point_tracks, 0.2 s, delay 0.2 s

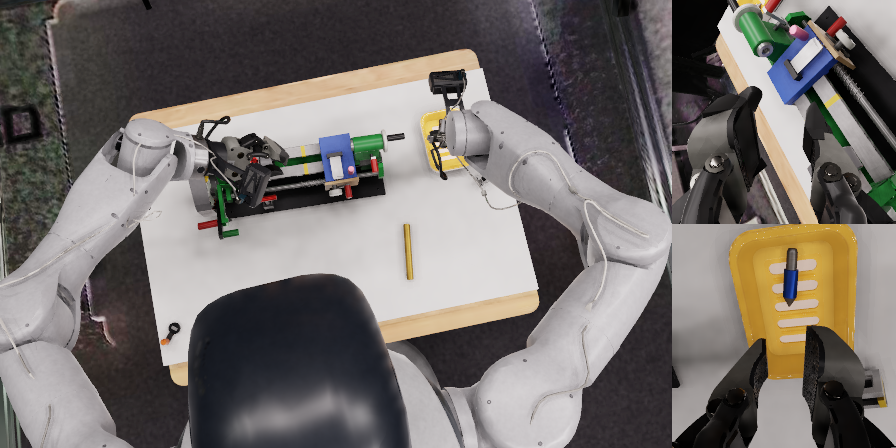R 229 -181 1321, -5 -12 99, 100 -9 4, 23. L -104 -112 1177, 84 0 54, -32 80 51, 24. Camera 1361, 0 -15 -99
0: (461.9, 134.5, 1.202)
1: (437.5, 136.6, 1.320)
2: (458.2, 134.7, 1.322)
10: (217.1, 159.1, 1.112)
11: (275.6, 172.7, 1.188)
12: (282.4, 152.1, 1.166)

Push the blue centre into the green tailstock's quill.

0: (460.8, 134.7, 1.215)
1: (437.9, 137.0, 1.334)
2: (458.1, 135.1, 1.335)
10: (217.1, 159.3, 1.112)
11: (275.6, 172.9, 1.188)
12: (282.4, 152.2, 1.166)
